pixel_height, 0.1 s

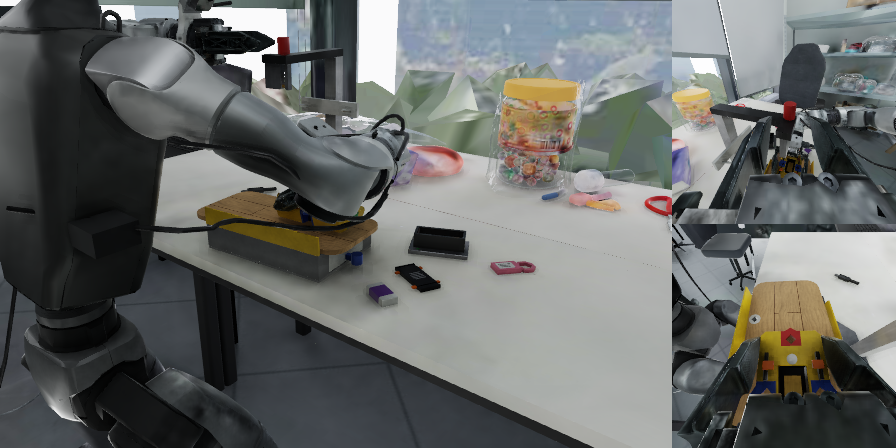R -60 274 757, -71 53 47, 56 1 83, 64. L -103 57 776, 95 -1 -30, -30 -2 -95, 41. Camera 359, 0 38 92, 100 0 0

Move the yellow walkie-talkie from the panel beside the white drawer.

R303199086502500500459 L260043302500500500501
